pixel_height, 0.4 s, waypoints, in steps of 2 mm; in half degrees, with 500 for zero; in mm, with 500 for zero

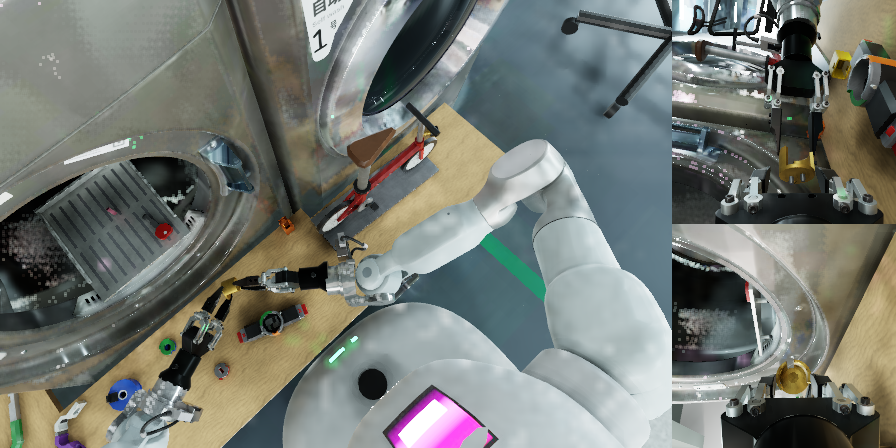R -204 856 139, -99 8 -8, 9 100 -2, 41. L -240 852 114, 41 11 91, 13 98 -17, 52. Camera 1180, 0 95 31, 100 0 0

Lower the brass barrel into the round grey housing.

R247285170518487491484 L219313163476496495501
